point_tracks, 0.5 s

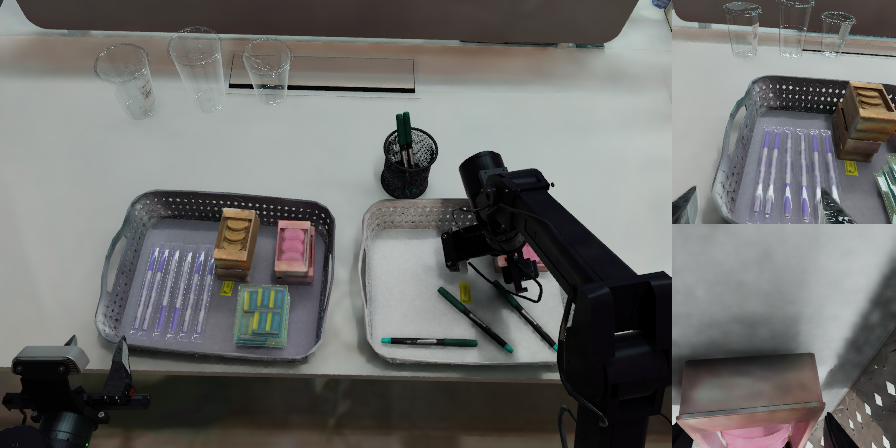R 292 45 943, 39 33 86, -9 -92 39, 61. L -300 152 725, 3 -72 69, 100 -1 -5, 61. Camera 870, 1 -49 -87
0: (504.7, 228.2, 0.840)
1: (520.3, 275.4, 0.927)
2: (510.0, 228.8, 0.959)
10: (63.5, 439.1, 0.642)
11: (129.1, 345.3, 0.723)
12: (65.7, 345.2, 0.727)

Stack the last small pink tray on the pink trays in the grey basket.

0: (503.8, 229.1, 0.844)
1: (518.2, 270.3, 0.935)
2: (510.5, 236.2, 0.958)
10: (63.3, 439.1, 0.642)
11: (129.5, 345.4, 0.723)
12: (65.4, 345.2, 0.727)
